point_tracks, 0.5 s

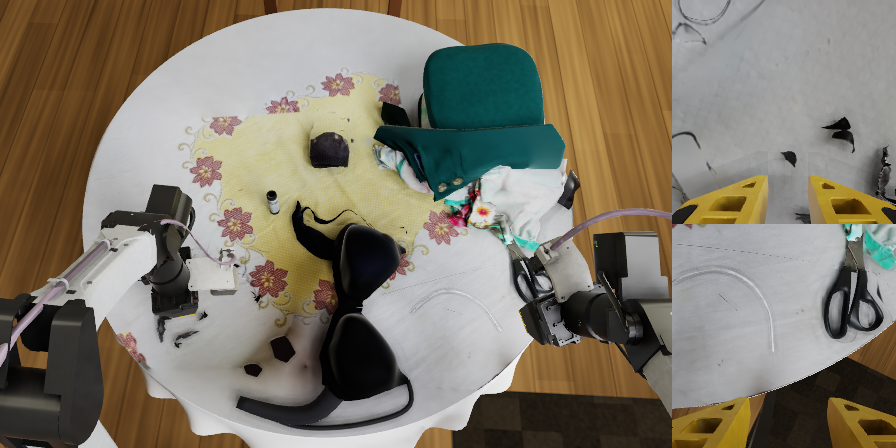R 302 121 781, -17 8 98, 92 -35 18, 38. L -254 125 914, 0 47 88, 21 87 -45, 19. Camera 904, 1 -45 -90
0: (599.3, 315.8, 0.663)
1: (528.2, 315.9, 0.776)
2: (562.7, 300.7, 0.787)
10: (165.8, 270.4, 0.808)
11: (186.2, 309.0, 0.906)
12: (184.3, 287.5, 0.923)

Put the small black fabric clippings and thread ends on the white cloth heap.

0: (599.2, 315.9, 0.663)
1: (528.2, 315.8, 0.776)
2: (562.8, 300.6, 0.786)
10: (210.4, 228.2, 0.813)
11: (223.2, 270.2, 0.912)
12: (225.6, 248.4, 0.929)
